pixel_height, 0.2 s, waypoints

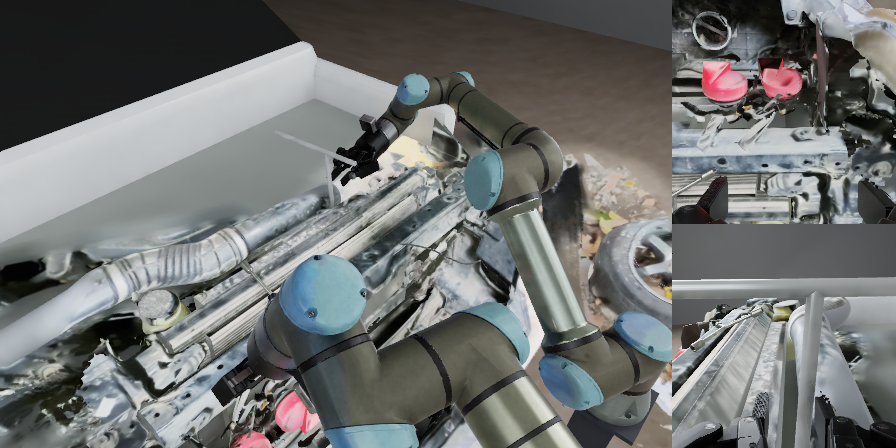R 8 766 1138, -62 25 -74, -75 7 65, 34. L -112 627 446, -34 88 34, -71 0 -71, 87. Camera 993, 0 63 78, 100 0 0

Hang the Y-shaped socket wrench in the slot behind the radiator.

R344175230500500500500
